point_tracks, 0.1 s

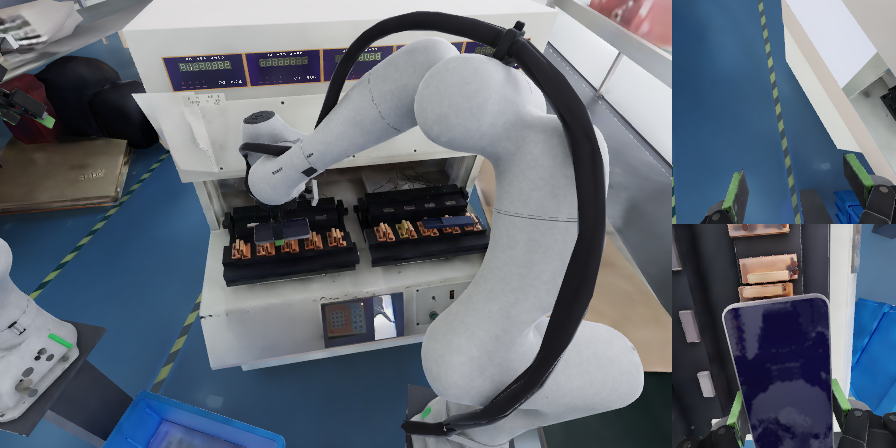R -160 25 928, 0 72 69, 20 68 -70, 73. L -692 -232 768, 9 30 95, 99 12 -13, 88. Camera 772, 0 -72 -70
0: (273.0, 199.9, 0.845)
1: (277.2, 221.8, 0.961)
2: (280.0, 245.4, 0.895)
10: (-22.6, 87.2, 0.654)
11: (55.8, 124.9, 0.762)
12: (15.0, 121.2, 0.775)

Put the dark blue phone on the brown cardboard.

0: (272.8, 199.5, 0.842)
1: (277.8, 226.3, 0.944)
2: (279.4, 239.8, 0.907)
